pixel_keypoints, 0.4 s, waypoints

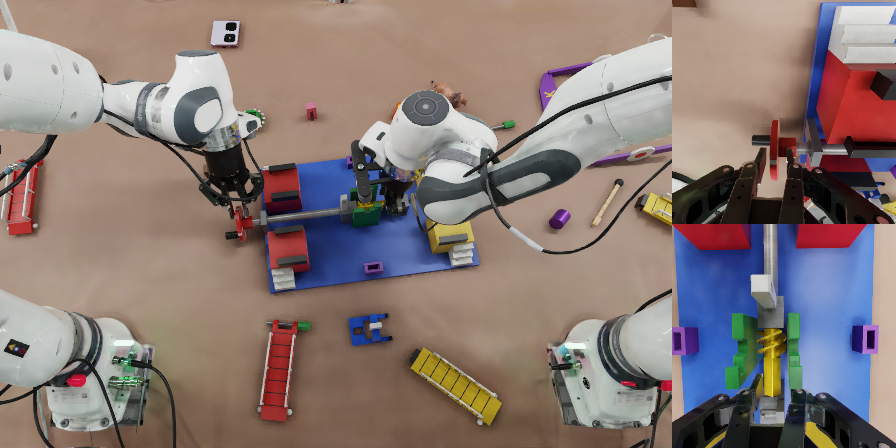R 114 -57 1039, -7 36 93, -15 -93 34, 33. L -213 -26 1019, 7 77 63, 99 -13 4, 24. Camera 1027, -1 -35 -94

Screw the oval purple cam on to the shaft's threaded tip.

R561431508552481507549454506 L391414502413481501393485501
